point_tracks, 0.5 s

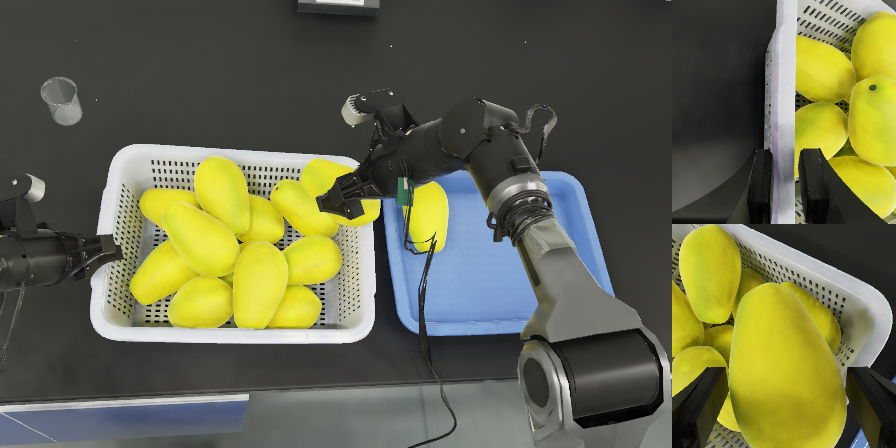R 19 -40 796, -58 21 79, 71 -34 62, 67. L -286 38 776, 39 -2 92, 90 -20 -38, 15. Camera 859, 16 -42 -89
0: (417.6, 164.1, 0.702)
1: (326.6, 203.2, 0.770)
2: (375.1, 181.3, 0.823)
10: (14.9, 263.7, 0.665)
11: (110.2, 253.2, 0.769)
12: (88.3, 258.5, 0.782)

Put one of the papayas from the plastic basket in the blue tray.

0: (439.5, 166.0, 0.692)
1: (351.1, 199.6, 0.768)
2: (390.6, 184.8, 0.809)
10: (16.4, 266.1, 0.668)
11: (106.1, 257.3, 0.775)
12: (93.4, 260.3, 0.783)
